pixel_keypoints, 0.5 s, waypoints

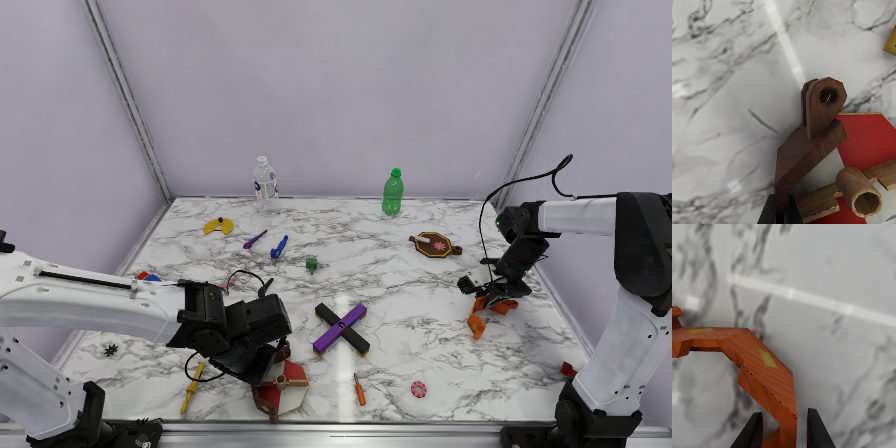R 351 180 756, -27 79 55, -26 -61 74, 22. L -153 276 621, 9 59 80, 92 26 -29, 7. Camera 659, 1 -77 -64

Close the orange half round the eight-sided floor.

R677559503655626501642601508 L400687500426716502417710498
